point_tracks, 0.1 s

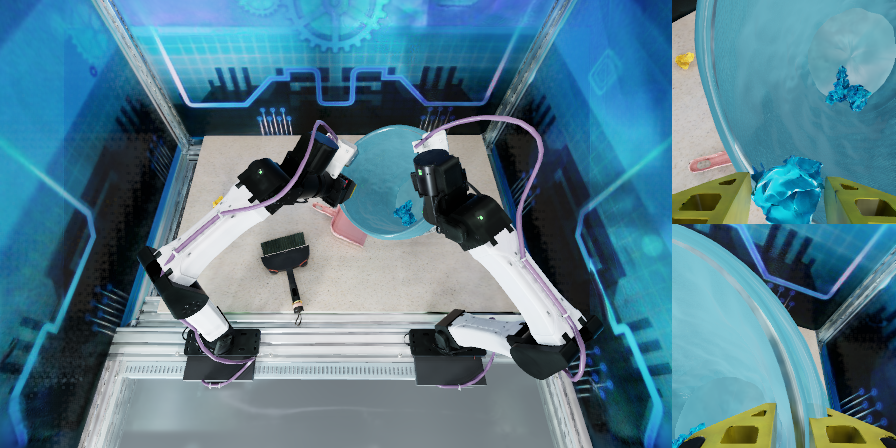R 225 -133 723, 24 -60 76, 90 -17 -41, 8. L 14 -95 769, 49 -13 86, 77 53 -36, 30. Camera 967, -1 -50 -87
0: (439.6, 191.9, 0.632)
1: (433.0, 164.2, 0.729)
2: (446.4, 161.0, 0.717)
10: (313.1, 183.9, 0.666)
11: (350.4, 188.1, 0.760)
12: (333.5, 177.5, 0.778)

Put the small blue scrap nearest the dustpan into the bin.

0: (439.5, 191.9, 0.632)
1: (435.0, 163.7, 0.727)
2: (444.4, 161.5, 0.719)
10: (326.3, 181.1, 0.643)
11: (369.0, 185.6, 0.725)
12: (354.6, 172.7, 0.744)
